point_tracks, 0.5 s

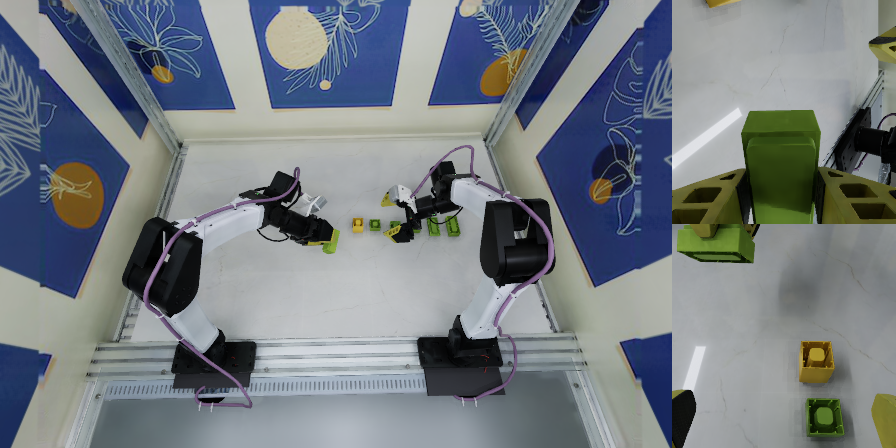R 136 -14 863, -86 25 44, 0 -86 51, 91. L -20 44 831, 78 40 49, 59 -19 -78, 31. Camera 851, -1 -51 -86
0: (427.5, 207.1, 0.811)
1: (386.4, 236.5, 0.835)
2: (383.3, 202.5, 0.891)
10: (290.9, 222.4, 0.772)
11: (334.3, 238.9, 0.811)
12: (323.4, 241.7, 0.851)

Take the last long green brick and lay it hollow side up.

0: (412.6, 216.3, 0.798)
1: (367.5, 238.1, 0.775)
2: (364.5, 200.1, 0.828)
10: (284.8, 215.4, 0.788)
11: (332.3, 219.9, 0.787)
12: (329.4, 226.0, 0.824)
